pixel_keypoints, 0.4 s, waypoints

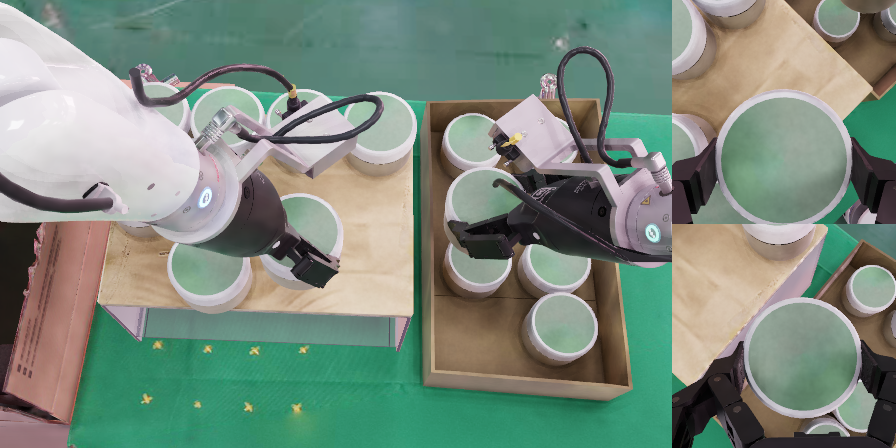R 159 -20 784, -35 -7 94, 78 -57 24, 82. L -34 12 724, 27 14 95, 67 68 -29, 83. Camera 969, 0 -39 -92

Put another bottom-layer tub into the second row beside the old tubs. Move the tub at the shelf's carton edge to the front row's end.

R595466505507497500566420499 L243491459347560470287470463
